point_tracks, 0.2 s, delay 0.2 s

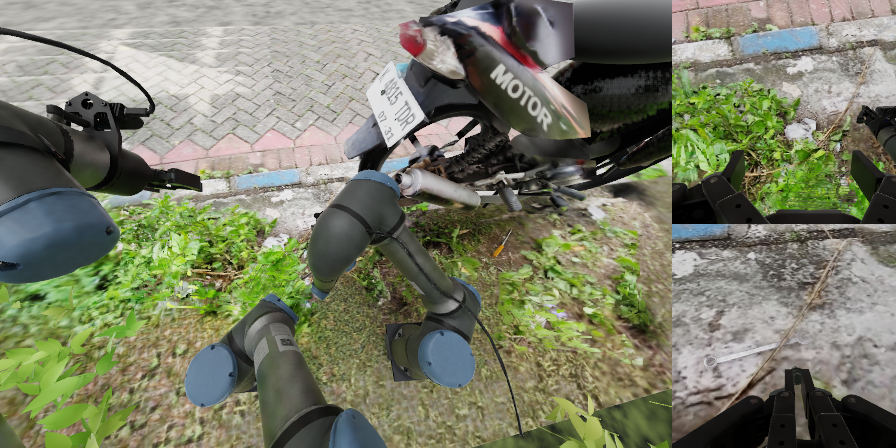R -64 -6 1001, -8 -27 96, 100 -7 7, 9. L -355 -82 429, -6 1 100, 100 -2 6, 87. Camera 944, 3 -49 -87
0: (324.5, 229.8, 0.886)
1: (321.2, 223.1, 1.000)
2: (326.6, 222.8, 1.002)
10: (124.6, 173.4, 0.309)
11: (204.9, 187.8, 0.432)
12: (155.7, 188.4, 0.425)

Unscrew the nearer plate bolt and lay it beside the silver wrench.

0: (324.5, 227.5, 0.936)
1: (322.1, 221.3, 1.050)
2: (325.8, 221.1, 1.052)
10: (124.6, 173.3, 0.309)
11: (205.0, 187.8, 0.432)
12: (155.6, 188.4, 0.425)
